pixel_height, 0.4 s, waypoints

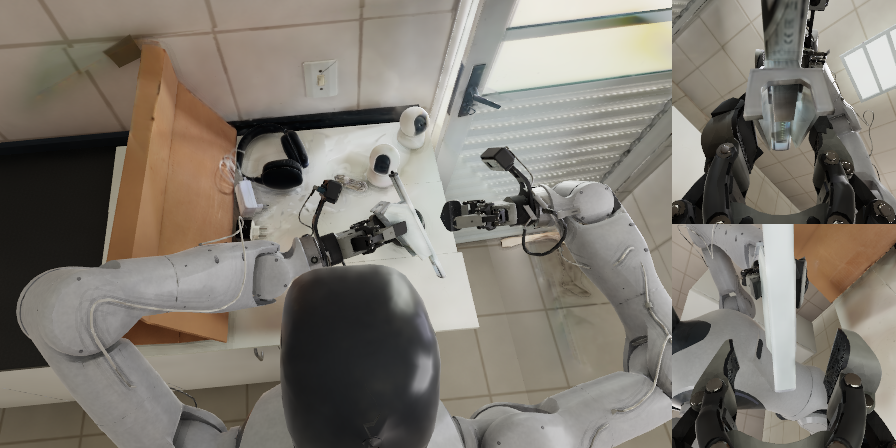R 196 780 389, -99 0 -14, -8 82 57, 75. L 96 770 371, 93 0 35, 19 -84 -50, 41. Camera 1107, -2 90 44, 100 2 0

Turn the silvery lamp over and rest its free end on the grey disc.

R449222325496500508499 L397226334505501493459
